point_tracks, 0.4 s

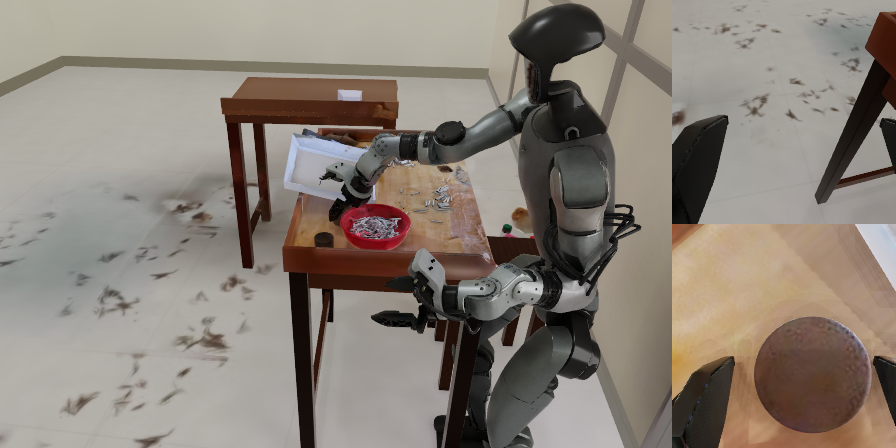R 18 -27 1254, -36 58 73, 69 -36 63, 71. L 84 132 895, -88 7 46, 36 -52 77, 82. Camera 671, -1 -85 -53
0: (363.4, 181.1, 1.167)
1: (330.5, 219.5, 1.226)
2: (356.2, 206.4, 1.283)
10: (453.6, 300.3, 0.839)
11: (393.0, 282.3, 0.934)
12: (376.0, 320.0, 0.855)

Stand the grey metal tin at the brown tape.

0: (361.6, 178.5, 1.162)
1: (336.3, 212.0, 1.240)
2: (345.2, 207.3, 1.260)
